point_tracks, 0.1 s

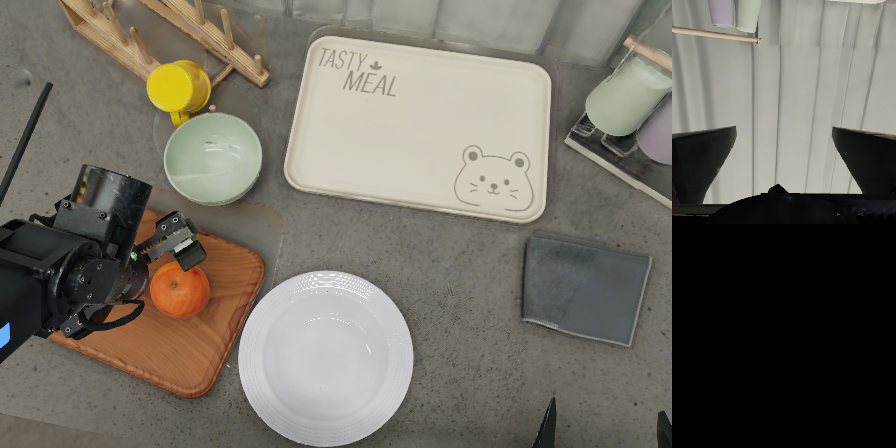R 226 163 532, 13 -90 43, -99 -10 10, 86. L -217 61 722, 0 10 99, -84 54 -6, 86. Camera 862, 0 -36 -93
0: (614.9, 582.4, 0.481)
1: (672.9, 427.5, 0.527)
2: (542.2, 411.3, 0.537)
10: (107.5, 276.0, 0.603)
11: (104.6, 303.6, 0.719)
12: (184.7, 252.7, 0.725)

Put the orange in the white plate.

10: (132.0, 271.2, 0.639)
11: (118.2, 314.0, 0.746)
12: (193.9, 260.9, 0.766)
